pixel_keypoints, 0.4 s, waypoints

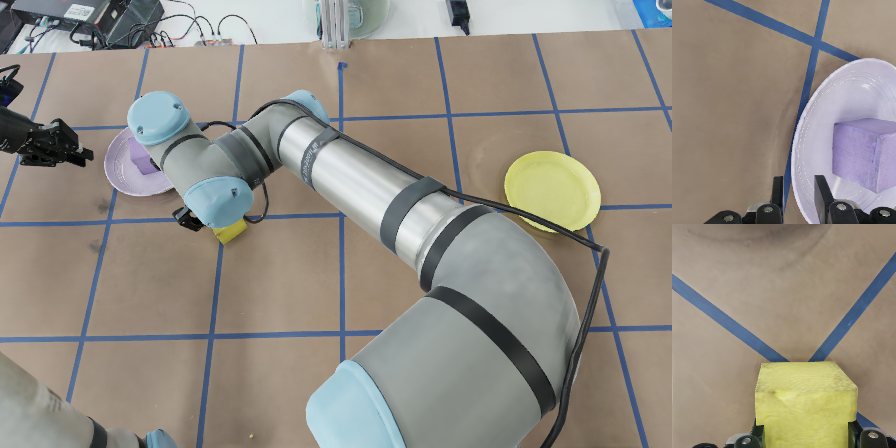R -221 -13 846, 4 41 91, 77 -60 24, 50. L -512 -135 877, 51 22 83, 82 -43 -39, 24. Camera 795, -4 -41 -91

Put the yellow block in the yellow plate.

R401416433410472448423461436 L183366500254394501243408499
